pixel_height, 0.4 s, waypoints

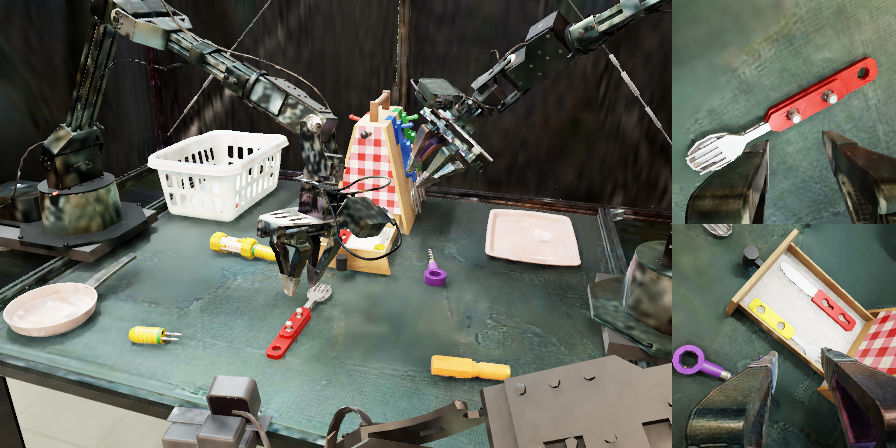R 132 282 850, -67 75 -1, -37 -31 87, 30. L -46 373 665, -9 97 -22, -64 -22 -73, 35. Camera 432, 0 40 92, 100 0 0

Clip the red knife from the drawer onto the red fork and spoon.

R397183137518476473499 L300284059490606476501
